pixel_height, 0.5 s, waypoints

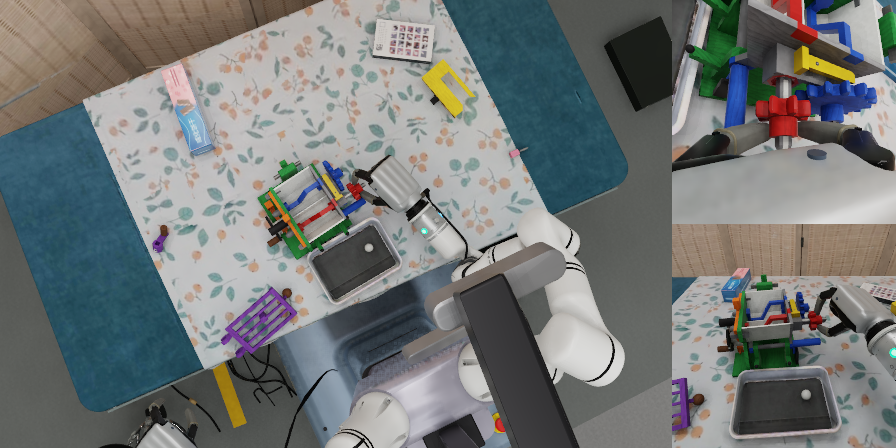R 51 1283 222, -74 67 0, -48 -53 70, 17, tips -11 76 129, -9 118 135, -17 87 82, -34 86 77, -53 91 74. L -328 1233 -244, -9 79 60, -79 -43 44, 48, tips -5 60 135, -4 130 143, 7 85 85, 25 87 81, 44 93 78. Camera 1385, 0 99 11, 100 0 0

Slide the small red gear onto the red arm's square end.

R353190102500500500483t500500500m500500500 L175408153500500500504t500500500i500500500m500500500l500500500
